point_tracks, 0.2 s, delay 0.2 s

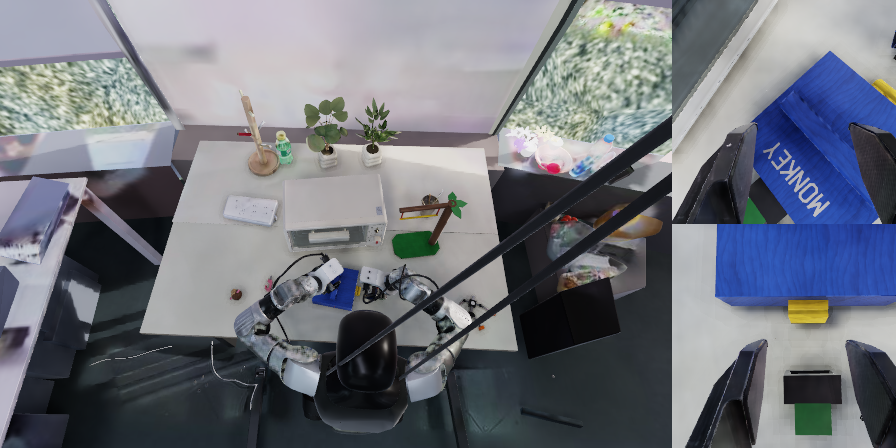R 99 204 1118, -55 32 77, 19 -85 49, 42. L -9 154 1095, 44 -12 89, 60 77 -19, 49. Camera 1137, -1 -47 -88
0: (394.7, 282.6, 1.026)
1: (366.7, 299.8, 1.103)
2: (369.7, 280.9, 1.133)
10: (313.4, 285.8, 0.988)
11: (340.1, 284.3, 1.089)
12: (326.3, 265.9, 1.102)

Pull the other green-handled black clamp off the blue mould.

0: (394.7, 282.7, 1.026)
1: (366.7, 299.9, 1.102)
2: (369.8, 280.9, 1.133)
10: (312.6, 265.1, 0.986)
11: (335.8, 275.7, 1.085)
12: (326.6, 254.7, 1.104)
